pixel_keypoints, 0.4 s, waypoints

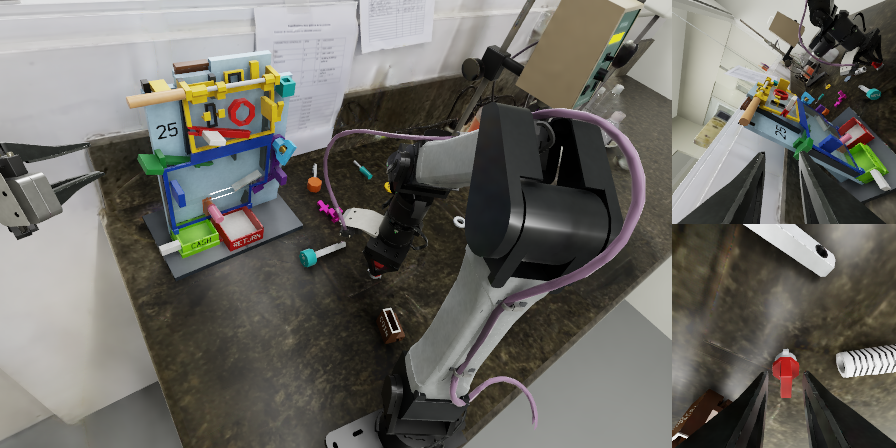R 80 76 716, -21 64 74, 43 -62 66, 28. L -287 -70 432, 71 -41 58, 20 90 40, 28. Camera 597, 20 -64 -74

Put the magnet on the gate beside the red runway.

R563502504538577501547548506 L126468500258436498240380502
